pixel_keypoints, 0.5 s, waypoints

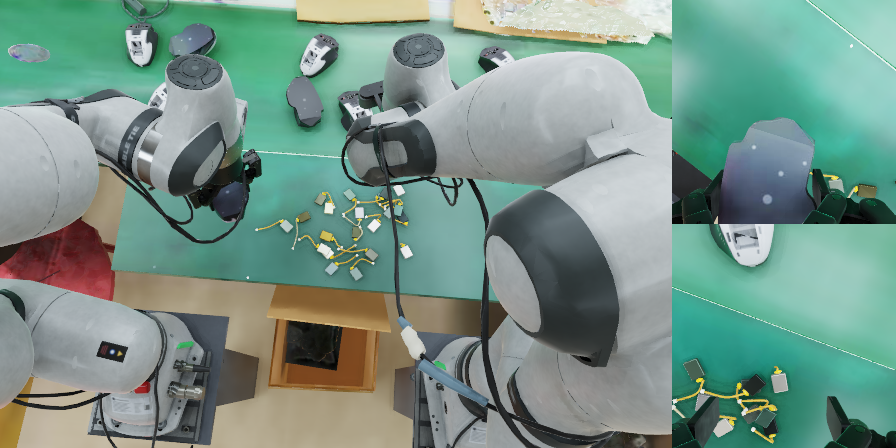R 128 -120 972, 5 32 94, 96 -28 5, 88. L -207 -52 921, -8 40 91, 83 -48 28, 73. Camera 975, 0 -31 -95

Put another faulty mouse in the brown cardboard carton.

R641260519602323517649306518 L455528461475571449441560480
